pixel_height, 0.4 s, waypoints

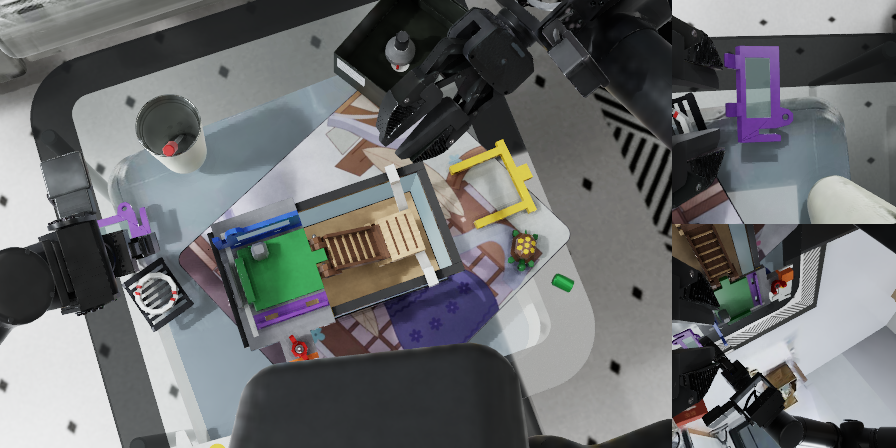R 69 874 282, -69 38 -61, -64 -72 28, 20. L -293 1120 203, -7 97 24, 96 0 29, 37. Camera 1174, 0 98 21, 100 0 0

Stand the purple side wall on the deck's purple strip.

R399141299500500500499 L126251015500500500499
